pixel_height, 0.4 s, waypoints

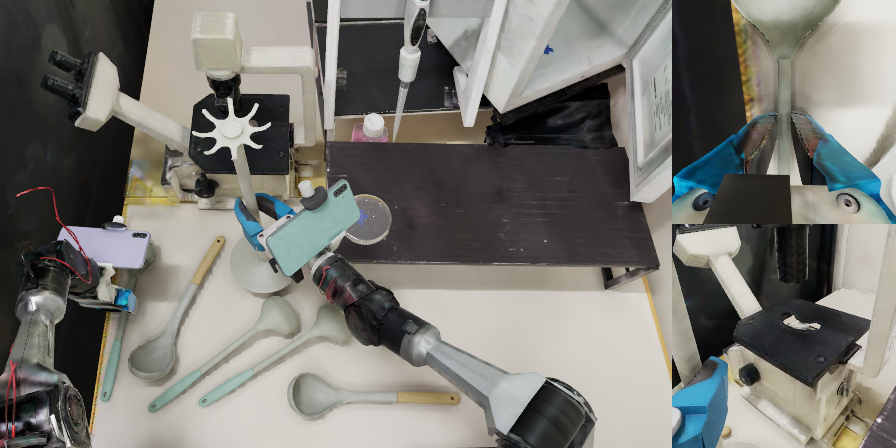R -121 815 424, -62 23 75, 77 1 63, 15. L -377 1033 310, 0 99 17, 100 0 -5, 11. Camera 1046, 3 90 43, 100 -3 0

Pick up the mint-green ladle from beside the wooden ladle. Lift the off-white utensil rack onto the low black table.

R266173329501505515485 L126306010500500499489
